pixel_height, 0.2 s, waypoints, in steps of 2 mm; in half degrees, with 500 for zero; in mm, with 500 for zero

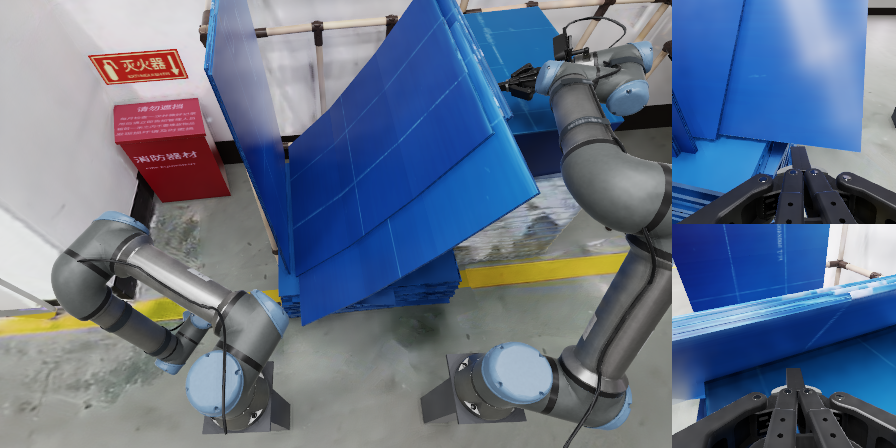R 426 701 850, -88 43 22, 26 2 97, 0. L -247 1344 465, 90 33 29, 31 -1 -95, 0. Camera 1677, -2 86 52, 100 2 0

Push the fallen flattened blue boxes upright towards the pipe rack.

R489087484503491503500 L286313151500504500499
